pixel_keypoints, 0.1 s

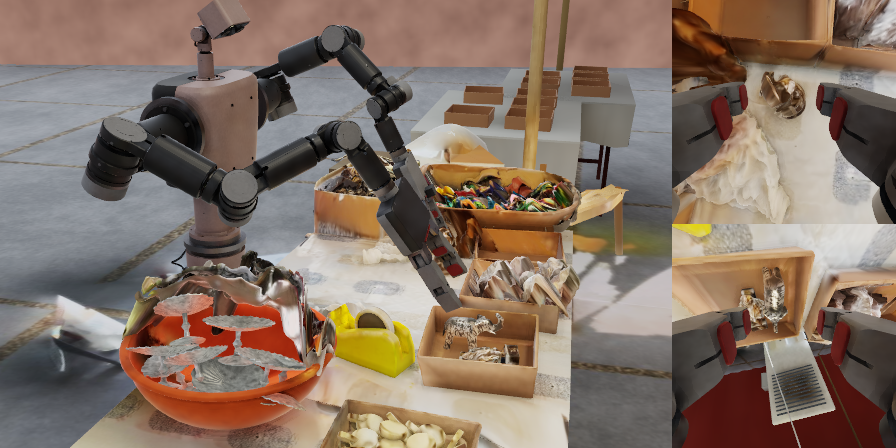R 259 139 1661, 57 75 33, 26 -54 80, 106. L 294 54 2107, 45 87 21, -21 33 -92, 106. Camera 846, 0 -94 -34

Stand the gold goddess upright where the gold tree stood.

R590534500 L590479502606548502610523502
